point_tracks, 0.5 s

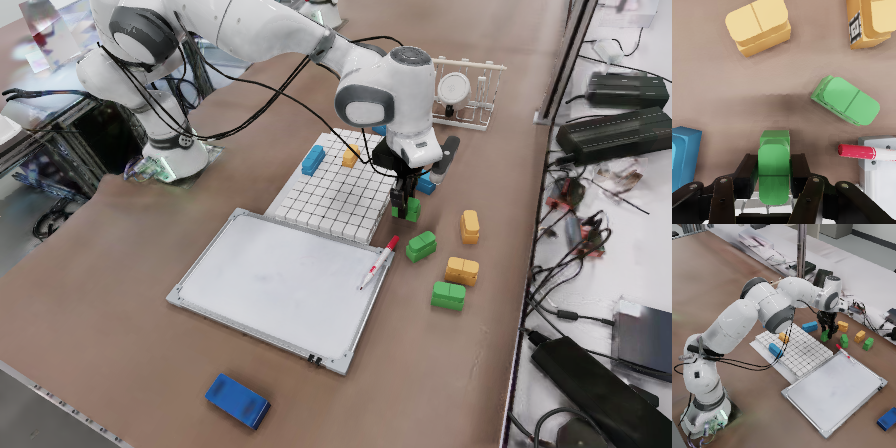R 169 -44 896, 12 66 75, -46 70 -54, 30. Camera 722, -11 -64 -76
0: (407.5, 167.0, 0.807)
1: (410.2, 198.6, 0.910)
2: (402.7, 212.7, 0.882)

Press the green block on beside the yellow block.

0: (386.6, 137.6, 0.787)
1: (389.7, 177.5, 0.881)
2: (383.6, 181.7, 0.874)
